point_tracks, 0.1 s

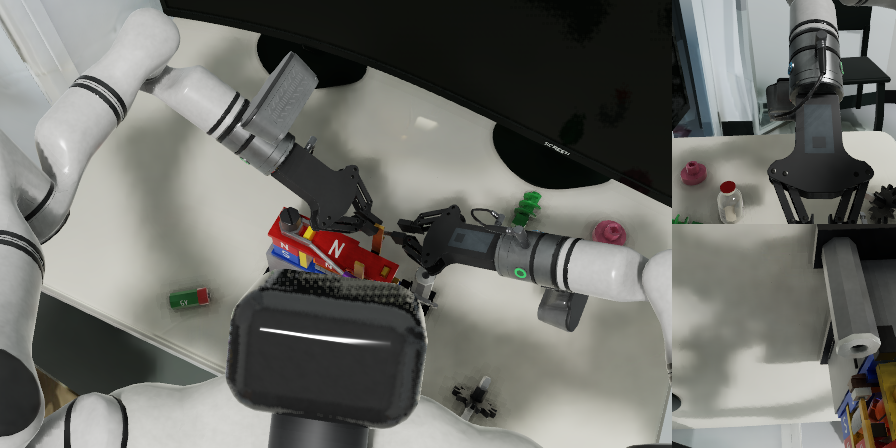R 86 11 891, -77 -15 62, -46 80 -38, 12. L 42 1 854, 77 57 29, -45 81 -38, 4. Camera 981, 0 -42 -91
0: (491.0, 249.1, 0.816)
1: (409.8, 222.3, 0.897)
2: (398.9, 242.9, 0.885)
10: (292.6, 165.8, 0.819)
11: (366.8, 233.3, 0.849)
12: (375.5, 217.3, 0.859)

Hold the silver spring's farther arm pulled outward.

0: (490.8, 249.4, 0.816)
1: (409.6, 222.7, 0.897)
2: (398.8, 243.0, 0.885)
10: (293.0, 167.8, 0.823)
11: (367.5, 233.6, 0.855)
12: (374.7, 220.2, 0.862)
